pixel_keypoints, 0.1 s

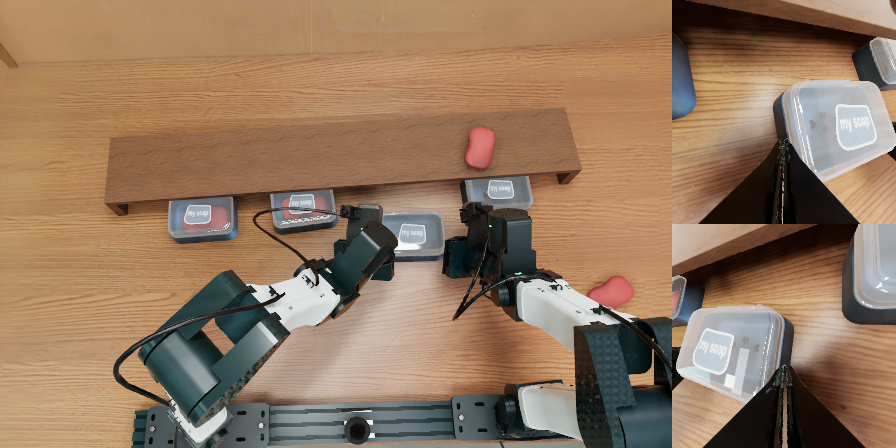R 209 41 923, -36 -21 91, 93 -3 36, 0. L 76 42 921, 35 -26 90, 93 3 -36, 0. Camera 903, -1 -35 -94

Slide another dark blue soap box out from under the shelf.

R651608473598577467606574470 L526623460554582461544581462
